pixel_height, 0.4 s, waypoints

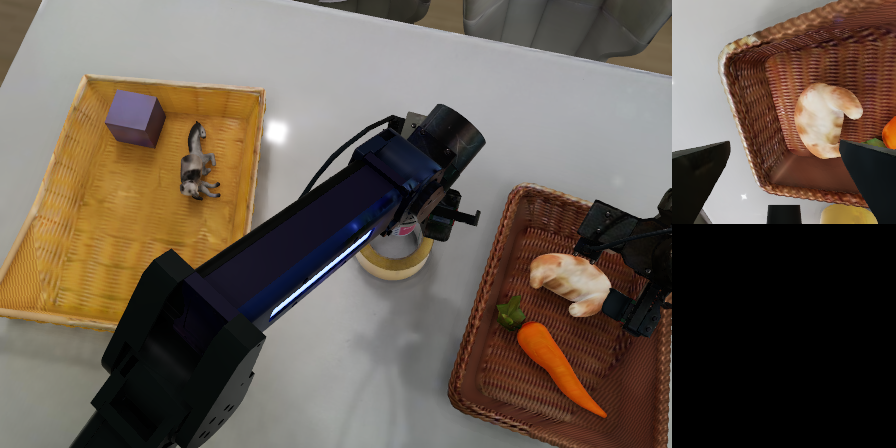R 357 750 234, 1 94 34, -50 30 -81, 83. L 82 758 303, 9 95 29, -96 0 29, 46. Camera 895, 0 94 35, 100 0 0

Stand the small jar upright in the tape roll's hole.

R637261145500500500501 L399218107499500501485
